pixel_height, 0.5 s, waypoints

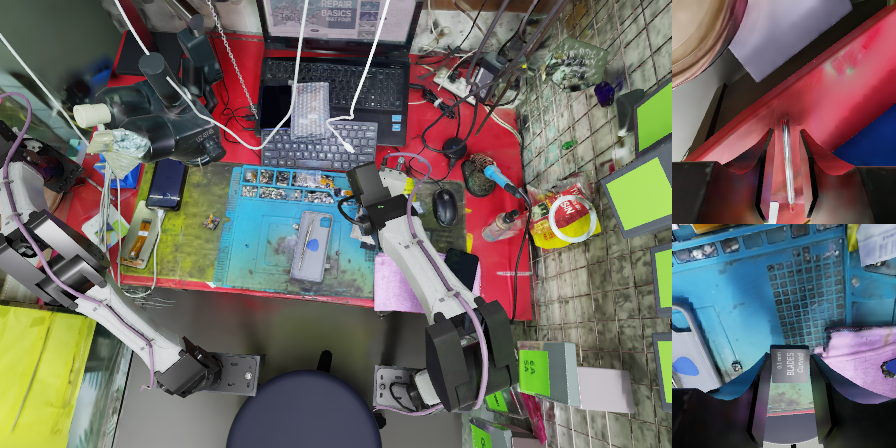R 89 830 231, 9 95 31, 96 0 -27, 33. L -603 869 382, -21 87 45, 61 -24 75, 21. Camera 885, 1 96 29, 100 -1 0

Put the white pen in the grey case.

R335244054501493498489 L085180005500500500501
